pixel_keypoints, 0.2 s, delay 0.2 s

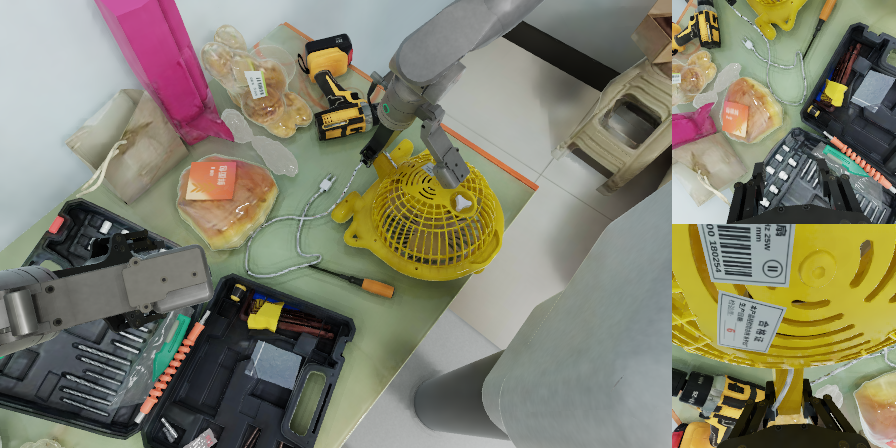R 67 -122 772, -18 29 94, -64 69 -34, 22. L -188 52 456, 24 -5 97, 22 98 0, 49. Camera 758, 0 -41 -91

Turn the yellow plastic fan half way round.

R550362488531409482528422491 L228609500331623500316522500
